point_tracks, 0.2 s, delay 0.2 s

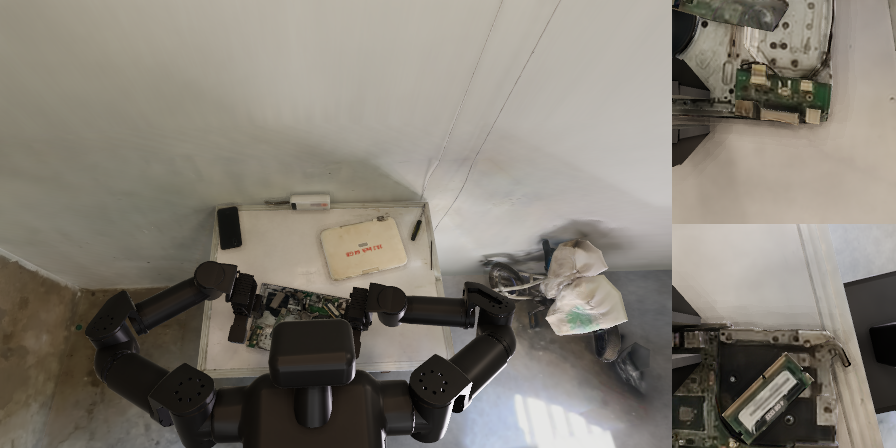R 59 328 1220, -2 49 87, -98 -18 8, 23. L -265 290 1237, -2 49 87, -99 -12 4, 20. Camera 1266, 2 -44 -90
0: (357.1, 315.8, 1.116)
1: (361.1, 327.7, 1.218)
2: (347.9, 325.1, 1.221)
10: (247.8, 301.7, 1.133)
11: (248.2, 312.5, 1.238)
12: (260.5, 314.1, 1.237)

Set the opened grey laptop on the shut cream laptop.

0: (357.2, 315.8, 1.118)
1: (361.0, 327.7, 1.221)
2: (348.4, 325.2, 1.224)
10: (247.9, 301.7, 1.135)
11: (248.7, 312.6, 1.240)
12: (260.1, 314.0, 1.238)
